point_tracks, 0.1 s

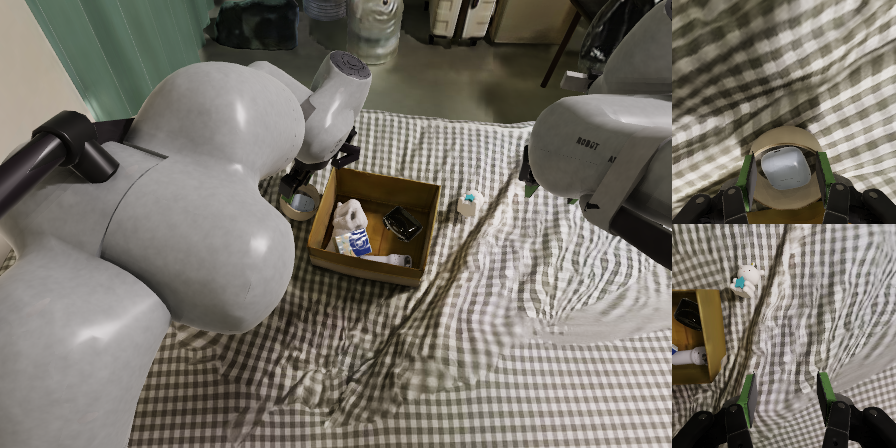R 333 -50 700, 5 37 93, 97 19 -13, 58. L -87 -76 962, -33 48 82, 52 -63 58, 56. Camera 834, 0 -55 -83
0: (587.1, 151.2, 0.589)
1: (525.2, 186.9, 0.705)
2: (577.1, 196.0, 0.695)
10: (311.1, 154.2, 0.864)
11: (305.2, 178.0, 0.984)
12: (284.8, 199.1, 0.940)

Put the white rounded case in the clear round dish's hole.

0: (587.2, 151.3, 0.589)
1: (525.3, 187.1, 0.705)
2: (577.0, 196.2, 0.695)
10: (308.4, 142.5, 0.825)
11: (302.7, 169.0, 0.945)
12: (281.3, 190.3, 0.901)
